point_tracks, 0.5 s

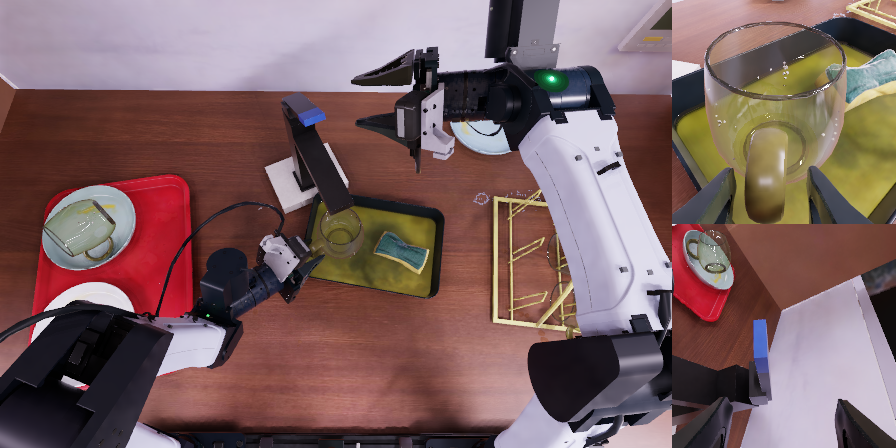R 36 -155 454, -97 -4 26, -13 -78 -62, 47. L -44 52 668, 73 -42 54, 63 73 -28, 36. Camera 707, 0 -36 -93
0: (463.9, 96.7, 0.423)
1: (366.2, 126.8, 0.474)
2: (361.6, 74.5, 0.433)
10: (258.3, 284.6, 0.603)
11: (321.9, 262.9, 0.660)
12: (303.7, 240.6, 0.676)

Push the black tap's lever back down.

0: (438.4, 98.2, 0.443)
1: (346.7, 128.7, 0.490)
2: (340.5, 79.0, 0.450)
10: (258.4, 284.6, 0.603)
11: (321.9, 263.0, 0.660)
12: (303.6, 240.6, 0.676)
